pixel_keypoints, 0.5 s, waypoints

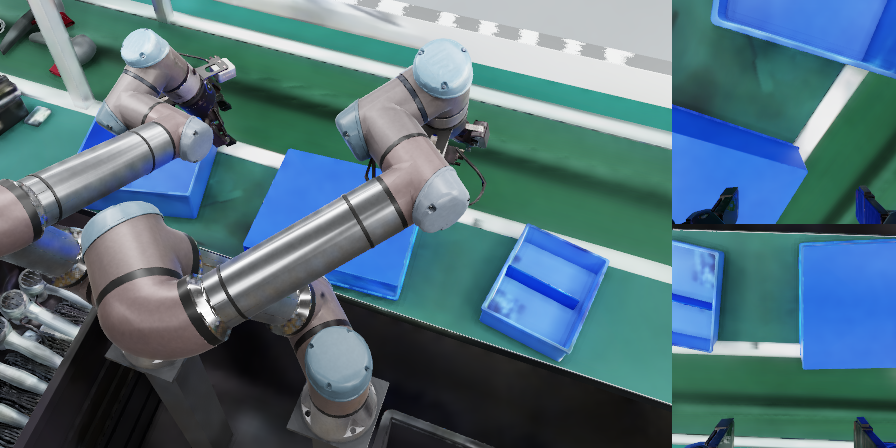R 191 -151 1089, 17 17 97, -94 -26 21, 88. L -236 -218 1363, 37 32 87, -17 -90 40, 88. Camera 1215, 0 -59 -80

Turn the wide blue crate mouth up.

L368329516400337512398399515
